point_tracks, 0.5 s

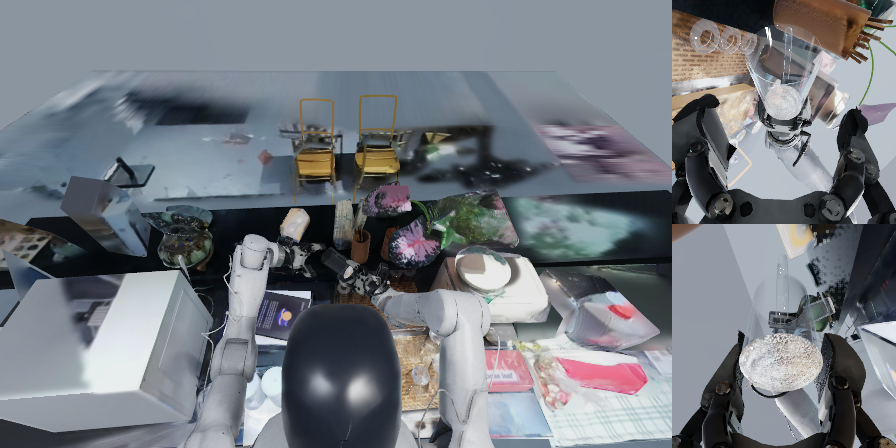R 35 164 1098, -71 -48 52, -27 86 43, 63. L -60 127 1088, 82 14 55, 35 -88 -31, 95. Camera 1196, -1 -68 -73
0: (370.8, 288.6, 1.036)
1: (348.8, 259.8, 1.080)
2: (342.3, 278.0, 1.116)
10: (289.1, 256.6, 1.022)
11: (324.8, 245.5, 1.070)
12: (314.0, 272.6, 1.105)

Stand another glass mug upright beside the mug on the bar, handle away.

0: (370.7, 288.8, 1.039)
1: (347.1, 264.7, 1.092)
2: (343.9, 273.8, 1.110)
10: (289.0, 257.4, 1.024)
11: (324.6, 246.3, 1.073)
12: (313.7, 273.7, 1.107)
